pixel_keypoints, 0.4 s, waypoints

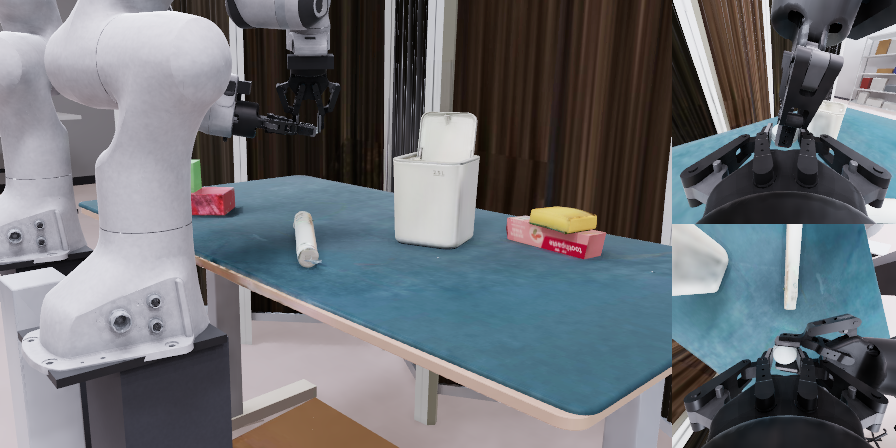R -59 -214 1400, -2 91 42, -99 3 -10, 37. L -62 -202 1403, 98 15 13, 9 22 -97, 37. Camera 324, 0 -97 -22

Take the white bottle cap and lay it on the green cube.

R472266500490350501454351500 L416344500471359513471359487
